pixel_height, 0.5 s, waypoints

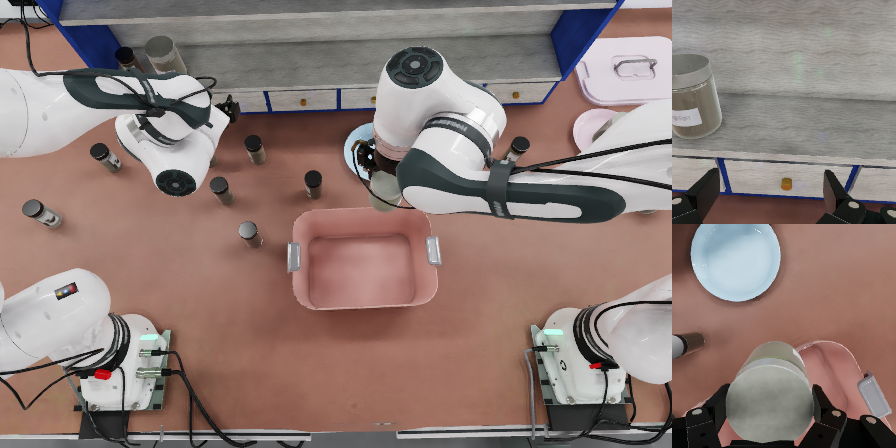R 103 777 380, 2 100 5, 89 1 -46, 71. L -306 857 642, -3 47 88, 100 -4 5, 86. Camera 1045, -1 94 35, 100 1 0

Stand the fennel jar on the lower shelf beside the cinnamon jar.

R397153253496574504460 L281121194502521504500
